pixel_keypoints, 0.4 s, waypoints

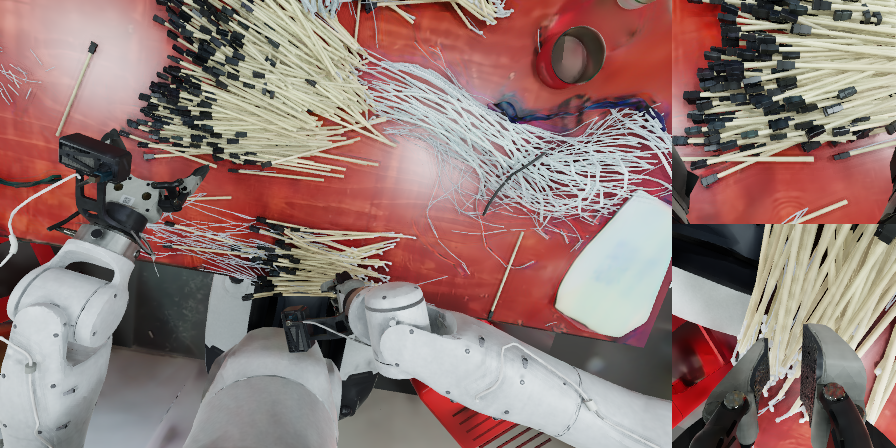R -3 132 667, -35 1 94, -21 -98 -6, 18. L -260 -113 530, 26 -87 42, 94 32 7, 120. Camera 722, 0 21 -98

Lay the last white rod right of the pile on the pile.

R605626474582620489568590486
